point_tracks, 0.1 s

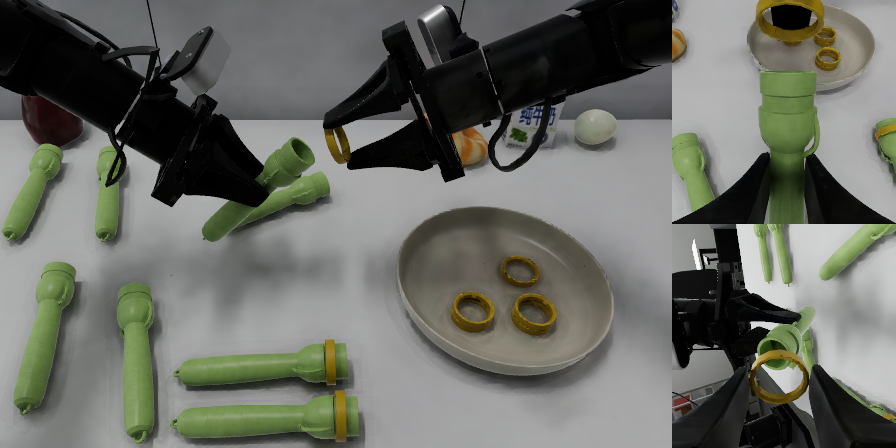R 12 -76 466, -90 31 32, 44 70 57, 38. L -77 -38 502, 77 48 41, -2 66 -75, 19. Camera 429, 1 -73 -68
0: (485.5, 83.2, 0.427)
1: (335.4, 110.0, 0.449)
2: (363.6, 162.3, 0.482)
10: (136.7, 111.2, 0.453)
11: (251.9, 196.8, 0.488)
12: (257.4, 171.6, 0.517)

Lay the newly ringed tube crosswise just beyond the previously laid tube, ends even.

0: (481.6, 75.6, 0.422)
1: (332.3, 106.9, 0.444)
2: (353.1, 148.0, 0.470)
10: (139.8, 106.4, 0.449)
11: (257.4, 188.4, 0.486)
12: (261.7, 171.4, 0.505)
